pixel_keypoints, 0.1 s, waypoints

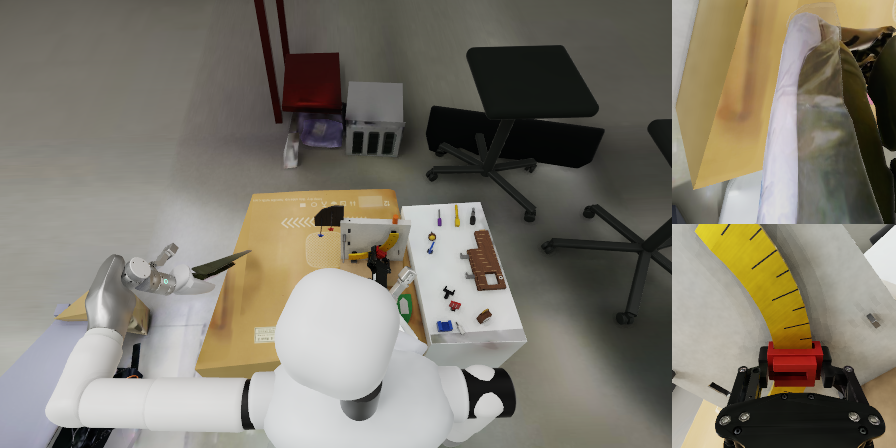R 142 98 1366, 4 -82 57, 73 41 55, 43. L -390 211 1240, 48 31 82, 82 -48 -30, 70. Camera 1250, -1 -56 -83

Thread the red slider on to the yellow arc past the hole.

R539595508537543516541548500 L339593500382594500361614500
